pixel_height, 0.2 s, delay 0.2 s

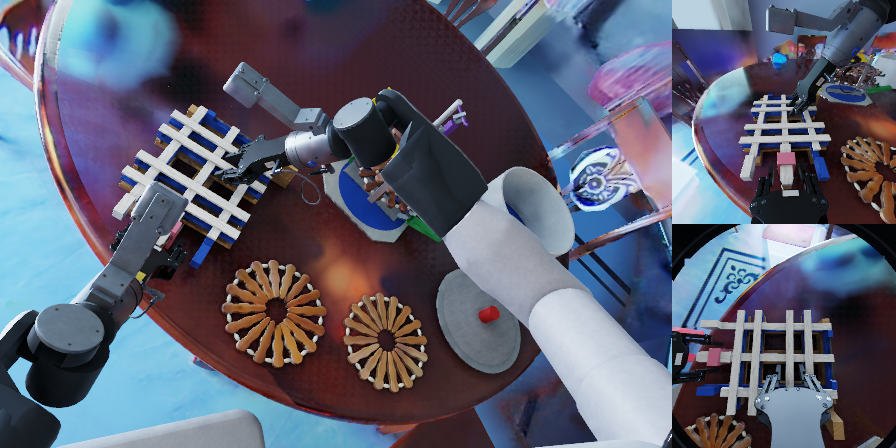R 135 636 463, -47 86 17, 34 0 94, 33. L 55 660 323, 29 53 80, 94 0 -34, 47. Camera 697, 40 77 49, 89 -46 0

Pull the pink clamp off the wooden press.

R229166061500500500496 L163234032500500500494
